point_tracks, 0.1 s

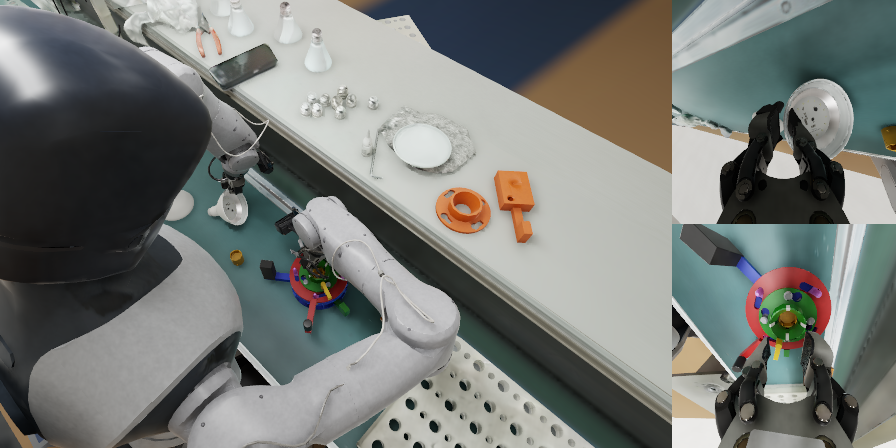R -48 101 1022, -8 43 90, 78 -54 33, 44. L -323 -109 1220, -30 35 89, 44 88 -20, 6. Camera 1065, 0 -52 -85
0: (319.8, 245.1, 0.915)
1: (307.9, 269.7, 1.012)
2: (327.2, 255.8, 1.033)
10: (235.1, 171.3, 1.113)
11: (234.1, 192.7, 1.217)
12: (230.9, 185.7, 1.222)

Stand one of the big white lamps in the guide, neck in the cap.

0: (320.0, 244.4, 0.913)
1: (308.1, 269.1, 1.010)
2: (327.3, 255.2, 1.031)
10: (234.8, 171.2, 1.113)
11: (233.5, 191.9, 1.218)
12: (231.0, 186.4, 1.222)
